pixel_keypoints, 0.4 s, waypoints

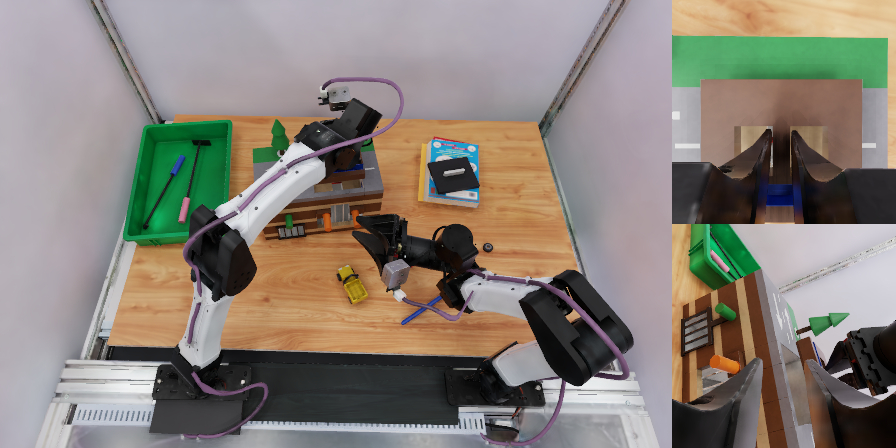R 48 11 864, -98 -19 5, 13 -80 -59, 33. L 2 -153 950, -8 -33 94, 99 -13 4, 12. Camera 960, 0 -51 -86

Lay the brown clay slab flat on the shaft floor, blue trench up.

R582525500521522498525495502 L505416499504399499495401499
